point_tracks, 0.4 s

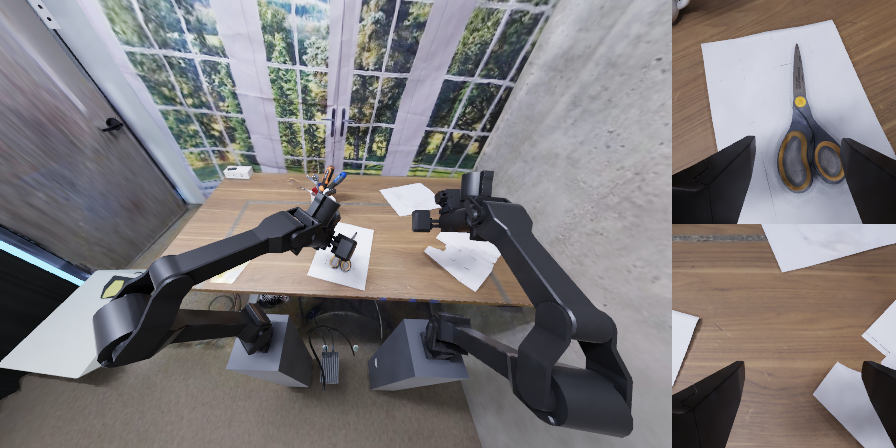R 310 -3 592, 2 3 100, 100 2 -2, 65. L -11 48 601, 33 12 93, 85 40 -35, 45. Camera 626, 0 -68 -73
0: (458.2, 221.3, 0.472)
1: (420.7, 222.8, 0.593)
2: (447.9, 223.3, 0.591)
10: (316.5, 236.8, 0.488)
11: (341.3, 243.5, 0.589)
12: (324.3, 234.9, 0.612)

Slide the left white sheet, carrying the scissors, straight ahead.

done
